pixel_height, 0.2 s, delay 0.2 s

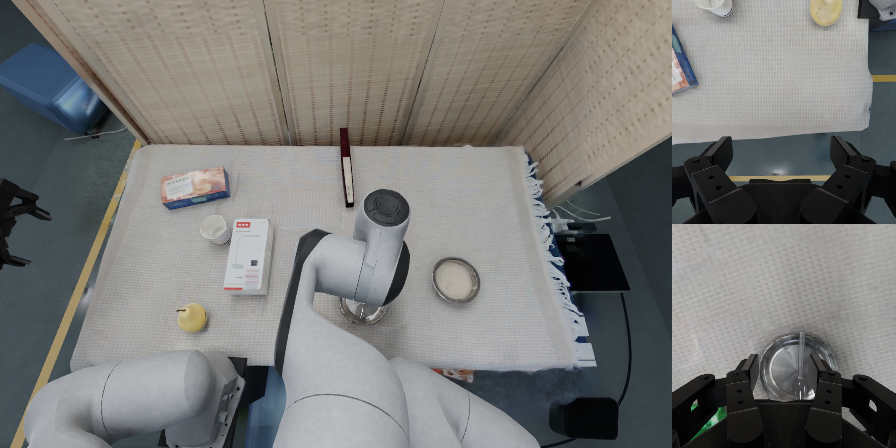R 82 729 220, 1 100 4, 94 0 -35, 45. L -583 551 210, 0 100 0, -6 0 -100, 85. Camera 884, 0 91 40, 100 -1 0

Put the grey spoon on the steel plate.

R369257169496501501499 L034239333
